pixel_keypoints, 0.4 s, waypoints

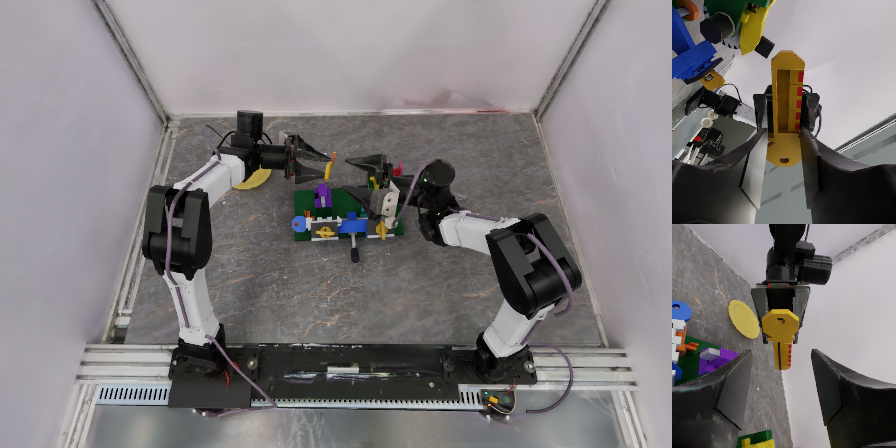R 28 -104 887, -99 -16 4, 12 -87 -48, 60. L -25 -131 924, 98 4 19, 13 -87 -48, 31. Camera 962, -3 -48 -88

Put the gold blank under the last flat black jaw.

R557441498500450499504404502 L436409498489407506489420490
